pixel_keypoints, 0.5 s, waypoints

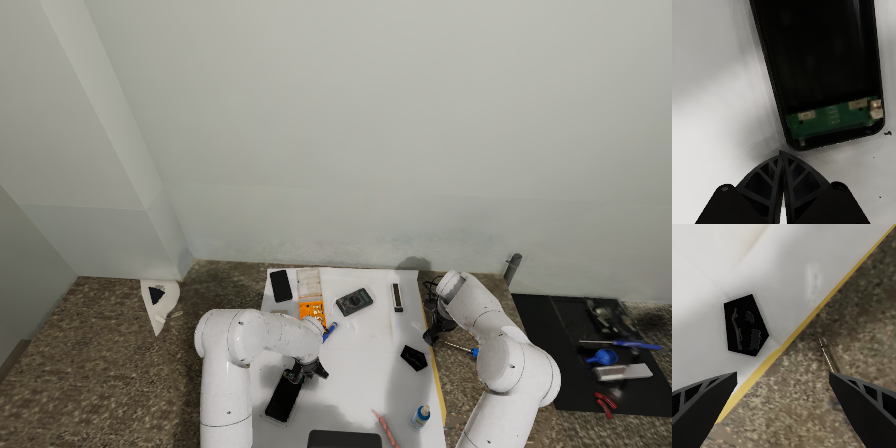R 334 359 1120, -1 70 72, 75 -47 47, 79. L -89 493 1146, -1 70 71, -83 -40 38, 3. Camera 1179, 2 -70 -71

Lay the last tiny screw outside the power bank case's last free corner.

R612639500593682498613652502 L471699499468718501478727496
